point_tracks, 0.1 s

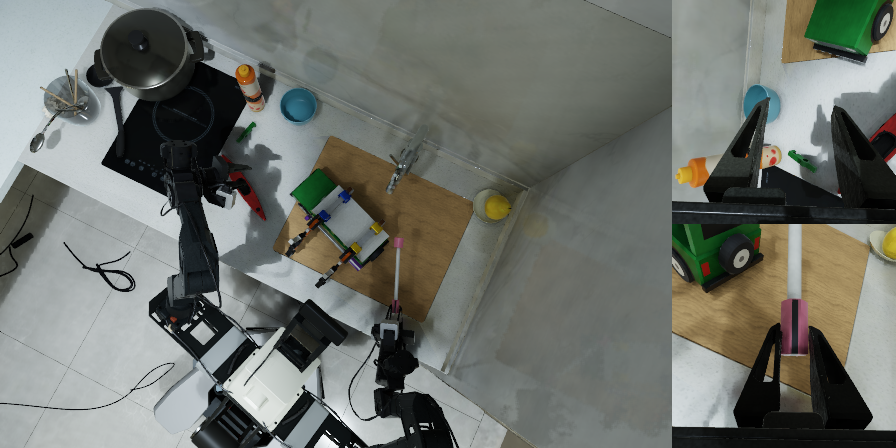R 158 230 1306, 17 -81 55, 97 6 -22, 18. L -236 -125 1251, 78 -17 60, -27 77 57, 41. Camera 1458, 1 -16 -99
0: (390.1, 353.6, 1.239)
1: (388.2, 309.7, 1.310)
2: (402.3, 311.1, 1.301)
10: (199.1, 180.7, 1.180)
11: (241.9, 184.9, 1.269)
12: (245.7, 164.9, 1.234)

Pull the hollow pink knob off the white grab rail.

0: (393.3, 356.1, 1.224)
1: (390.4, 310.9, 1.289)
2: (398.0, 310.7, 1.284)
10: (209.8, 178.3, 1.191)
11: (253.4, 186.5, 1.272)
12: (258.7, 168.1, 1.234)
